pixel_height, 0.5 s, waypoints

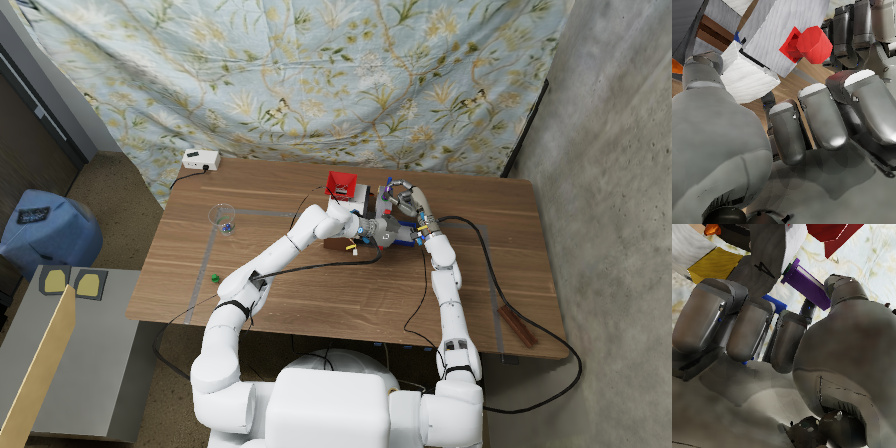R 181 1071 818, -95 3 31, -31 -3 -95, 15, tips -32 -160 231, -31 -184 232, -9 -152 134, 12 -153 130, 32 -157 124. L 167 1174 739, 10 57 82, 98 7 -18, 46, tips -57 142 228, -58 200 230, -23 155 127, -2 156 126, 18 164 119. Camera 1329, 1 84 54, 100 -1 0

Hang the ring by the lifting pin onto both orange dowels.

R387190260499501501485t500500500i500500500m500500500 L381227155500500500454t500500500m500500500
